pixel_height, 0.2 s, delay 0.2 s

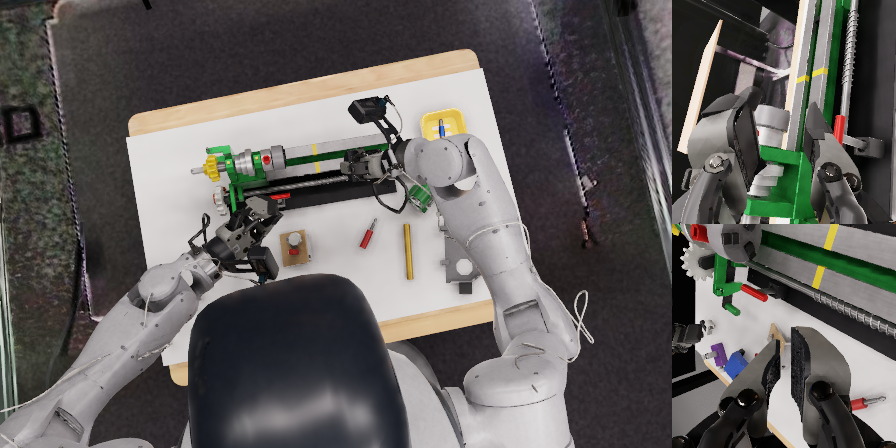R 21 1196 288, -72 69 12, 68 64 36, 6. L -115 1198 205, 73 19 66, 25 82 -51, 25. Camera 1361, 0 99 15, 100 0 0

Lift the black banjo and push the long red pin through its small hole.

R360162158496499498499 L288214157511528518499
